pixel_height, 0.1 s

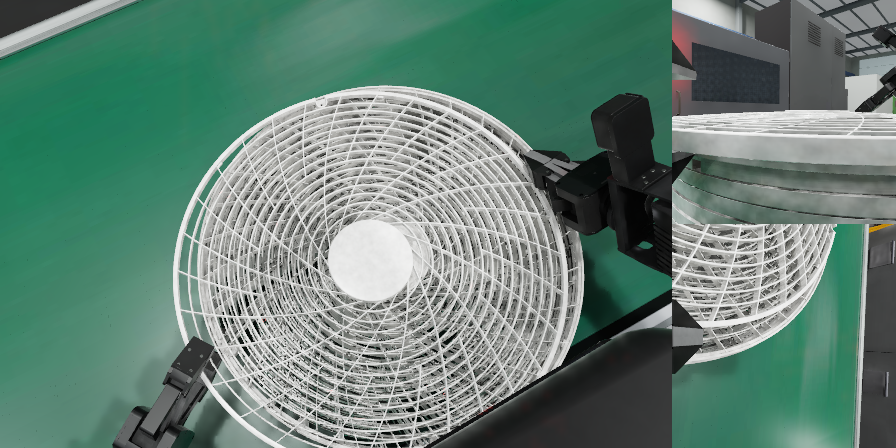R 246 697 327, -41 64 65, 84 -1 55, 0. L -145 698 96, 45 1 89, 0 100 -1, 50. Camera 836, 0 94 34, 100 0 0

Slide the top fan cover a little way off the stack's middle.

R531168138499500501500 L204356138500500500499
